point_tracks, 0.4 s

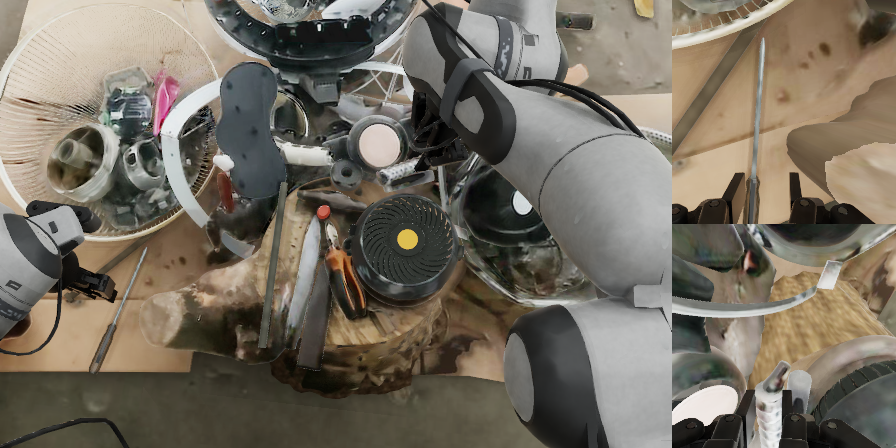R 127 -100 1095, -27 55 79, 35 82 -45, 22. L -398 117 1228, 29 39 87, 92 12 -36, 35. Camera 1104, 0 -27 -96
0: (451.9, 103.5, 1.001)
1: (414.7, 147.1, 1.105)
2: (425.9, 168.8, 1.086)
10: (56.7, 269.6, 1.123)
11: (114.5, 295.7, 1.218)
12: (88.2, 290.6, 1.238)

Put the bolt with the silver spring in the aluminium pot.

0: (502.3, 94.2, 0.973)
1: (460.9, 144.3, 1.072)
2: (466.3, 155.2, 1.063)
10: (67.7, 254.6, 1.049)
11: (128.7, 283.3, 1.144)
12: (99.3, 281.4, 1.162)
